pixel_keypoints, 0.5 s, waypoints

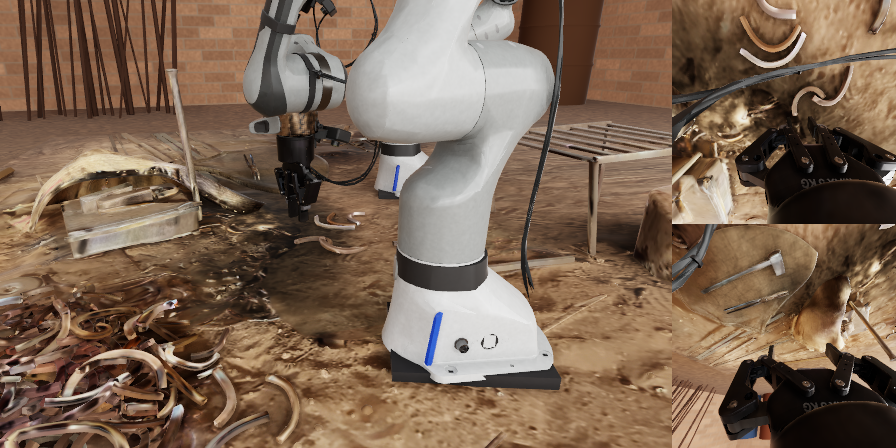R -168 -503 1287, -50 80 32, -4 35 -94, 88. L -79 -22 957, 1 94 35, 61 27 -74, 33. Camera 383, 0 -94 -35

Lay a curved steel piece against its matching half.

L466441527475526529462516523
